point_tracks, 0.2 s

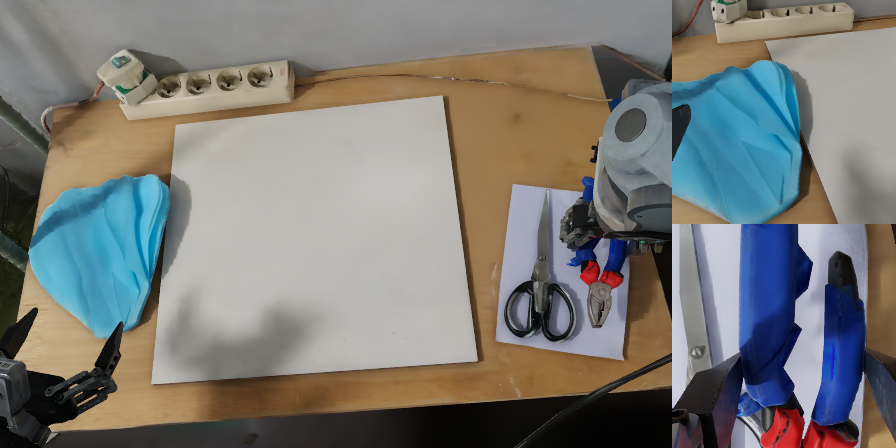R 301 29 853, 16 30 94, 98 10 -19, 57. L -276 98 808, 23 -73 64, 97 12 -22, 101. Camera 849, -14 -46 -88
0: (622.6, 215.8, 0.740)
1: (566.1, 245.6, 0.861)
2: (636.7, 252.8, 0.846)
10: (23.2, 415.3, 0.731)
11: (130.4, 323.7, 0.795)
12: (29.2, 307.5, 0.821)

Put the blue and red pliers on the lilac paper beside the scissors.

0: (628.7, 216.7, 0.741)
1: (580.2, 247.5, 0.859)
2: (634.0, 252.2, 0.848)
